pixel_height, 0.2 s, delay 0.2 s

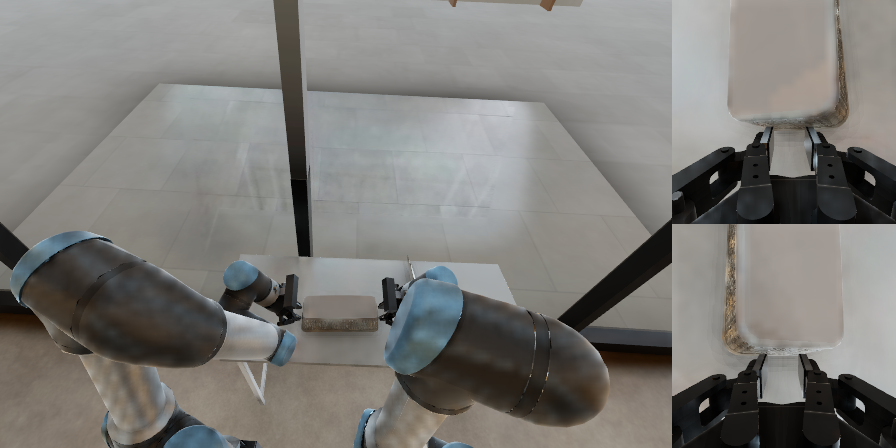R 173 923 486, -37 91 18, -1 -20 98, 28. L -100 924 483, 42 90 13, 0 15 -99, 28. Camera 1003, 2 73 68, 100 -3 0

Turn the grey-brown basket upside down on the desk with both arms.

R382317066522500501500 L296317066522500499501
